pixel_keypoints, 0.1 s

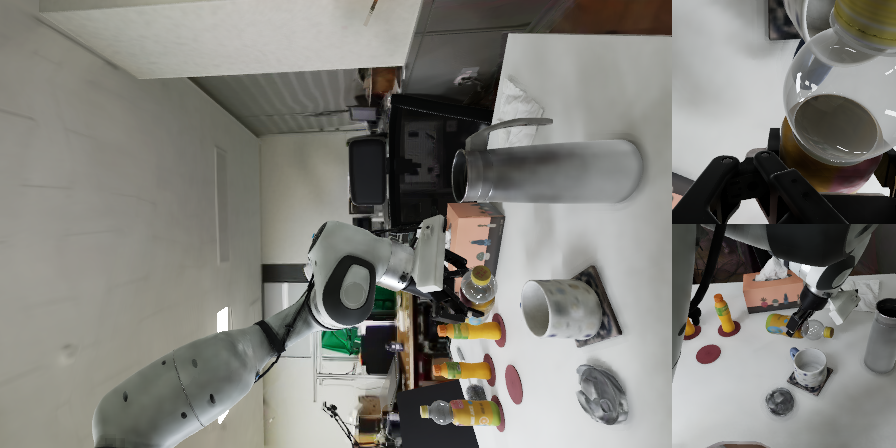R 280 144 643, 92 34 19, -22 85 -48, 61. Camera 386, -100 2 7

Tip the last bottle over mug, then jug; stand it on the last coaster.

R568562498627567464628596493
